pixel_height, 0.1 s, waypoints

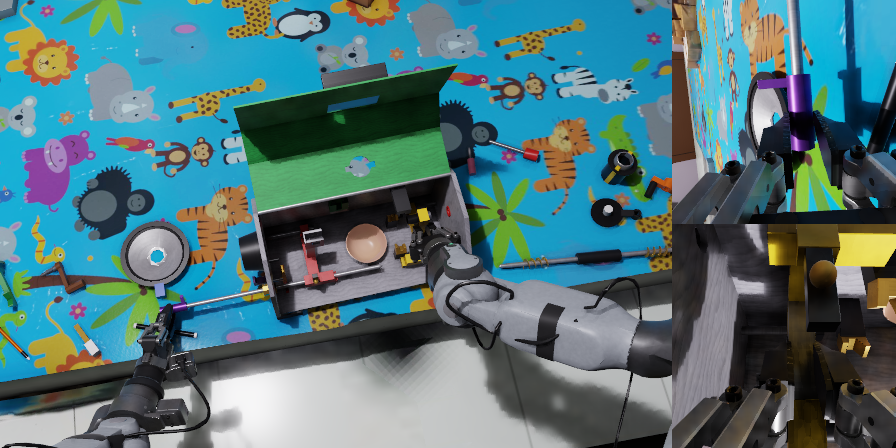R 158 1297 493, -15 71 68, -98 -1 -21, 16. L -307 1332 333, 7 48 87, 11 87 -49, 16. Camera 1605, 0 93 36, 100 0 0

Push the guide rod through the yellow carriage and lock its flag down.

R420225309501500499484 L176311273500500500484
